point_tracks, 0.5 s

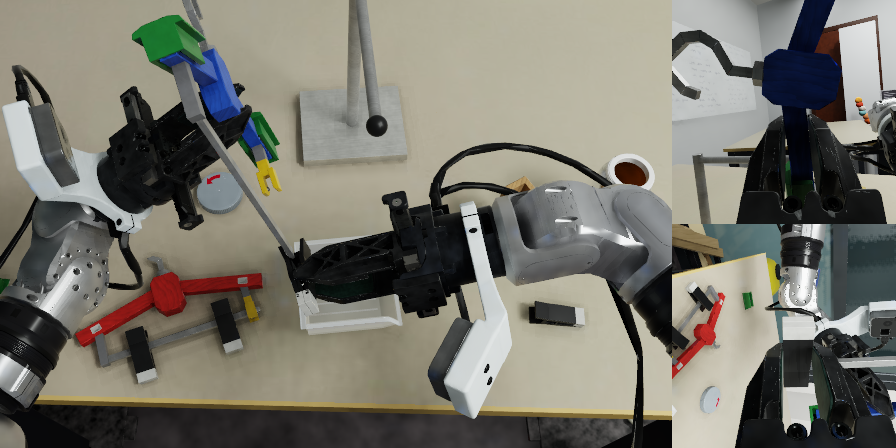R -15 39 481, -96 22 18, -27 -54 -79, 17. L -71 -81 469, 80 -47 -38, 33 86 -39, 15. Camera 670, 0 -46 -89
0: (483.6, 243.4, 0.459)
1: (322.0, 292.1, 0.496)
2: (306.1, 266.6, 0.466)
10: (115.9, 190.8, 0.515)
11: (240.2, 126.4, 0.462)
12: (226.7, 86.2, 0.476)

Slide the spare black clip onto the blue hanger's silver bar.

0: (484.1, 242.2, 0.457)
1: (317.3, 284.9, 0.485)
2: (309.3, 271.3, 0.469)
10: (115.9, 190.0, 0.515)
11: (238.4, 118.6, 0.466)
12: (230.9, 95.4, 0.474)
